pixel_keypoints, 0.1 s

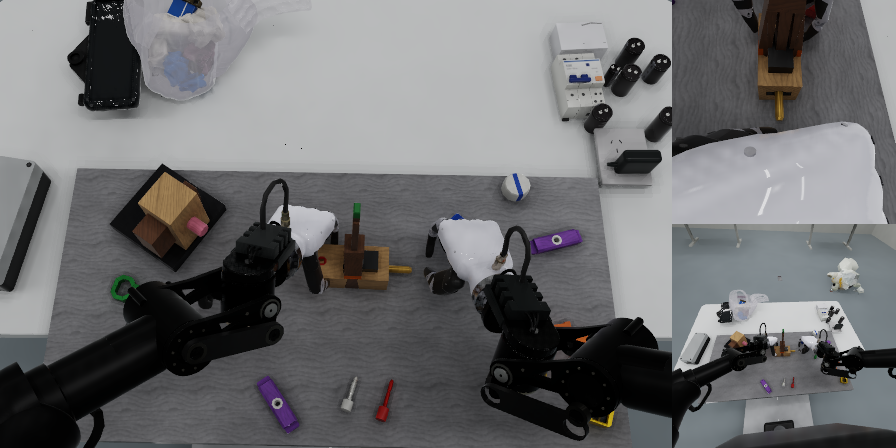R 126 54 939, -64 16 76, 8 -96 27, 15, tips -55 117 183, -63 160 203, -63 120 151, -83 124 141, -103 129 132. L -9 56 957, 46 53 71, 19 -84 51, 52, tips 35 104 188, 38 190 198, 43 127 147, 64 131 139, 85 135 132. Camera 977, 0 -36 -93

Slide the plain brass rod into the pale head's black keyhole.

R662543500591580500592538501t500501500i500500500m500500500 L451491500496548488492571513t500499500i500499500m500500500
